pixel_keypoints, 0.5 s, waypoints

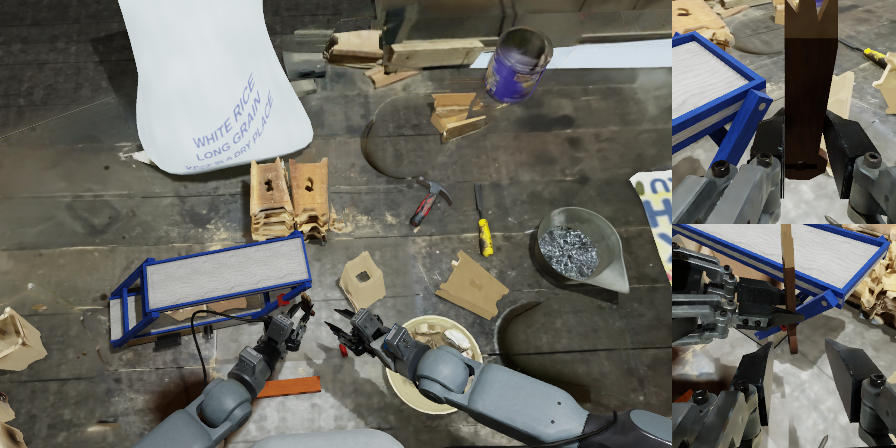R -6 207 1227, -68 -24 69, 61 -71 36, 34. L -66 186 1276, 50 -57 65, 85 47 -25, 22. Camera 1494, 1 -43 -90

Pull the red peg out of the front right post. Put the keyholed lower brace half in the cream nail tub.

R538653473489639470501612469 L442675500476624502467617498
